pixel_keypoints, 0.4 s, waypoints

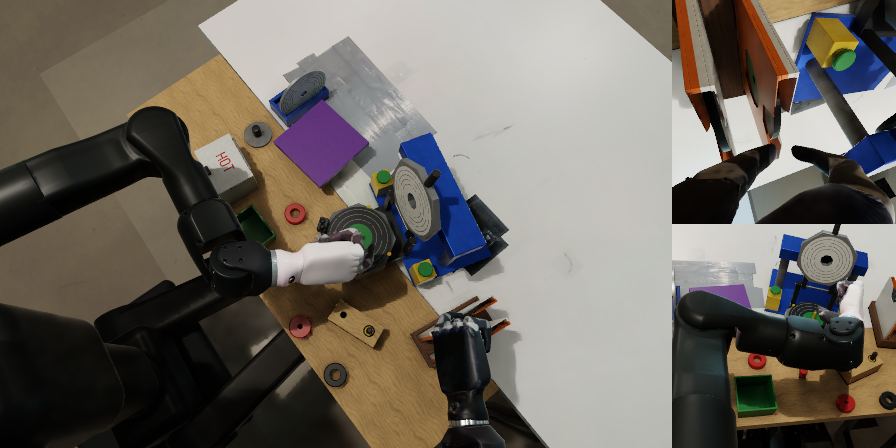R 208 157 749, 33 -34 88, -55 -83 -12, 11, tips -19 90 179, -20 122 189, -27 87 128, -44 92 126, -64 97 121. L 33 27 778, 38 -54 75, 89 43 -14, 46, tips -2 95 165, -4 162 168, 13 111 115, 30 104 112, 46 110 111. Camera 917, -1 -27 -96

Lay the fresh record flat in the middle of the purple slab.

R618710500632656500620630500t500500500i500500500 L468660563515598548481572548t500501500i500500500
